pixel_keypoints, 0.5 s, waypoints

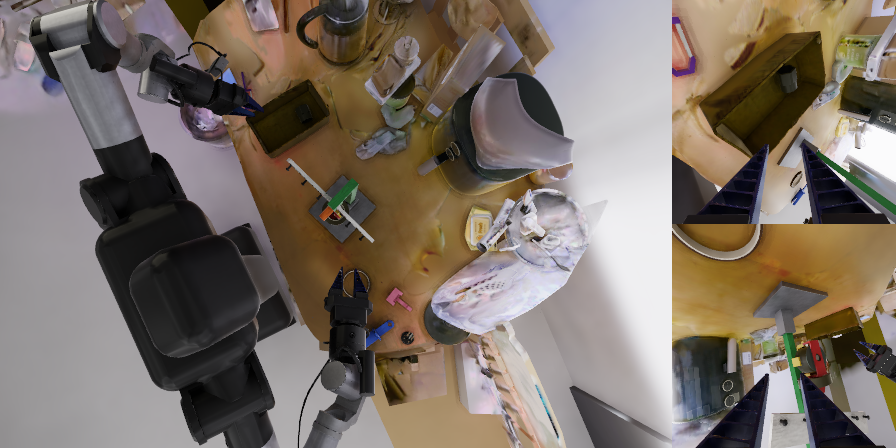R 33 126 1177, 3 -80 60, -97 -16 -17, 35. L -217 -307 1220, 69 9 72, 72 -15 -68, 38. Camera 1347, 1 -6 -100

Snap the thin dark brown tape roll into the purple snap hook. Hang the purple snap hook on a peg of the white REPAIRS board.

R517634518525581528509578531 L382287505422304525403313517
